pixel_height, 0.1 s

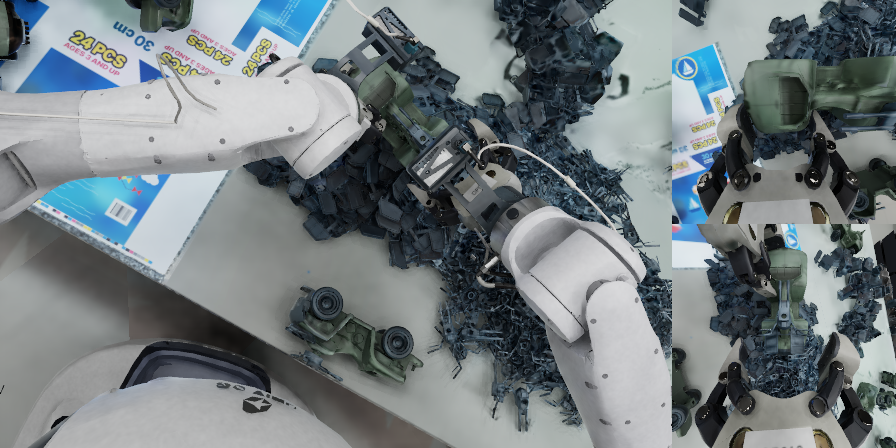R 284 671 258, -30 63 72, 65 -42 64, 101. L 194 728 349, 45 77 46, 70 1 -71, 76. Camera 882, 21 95 23, 98 -22 0

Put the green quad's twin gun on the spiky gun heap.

R434150200500500500499 L360104154500500500459
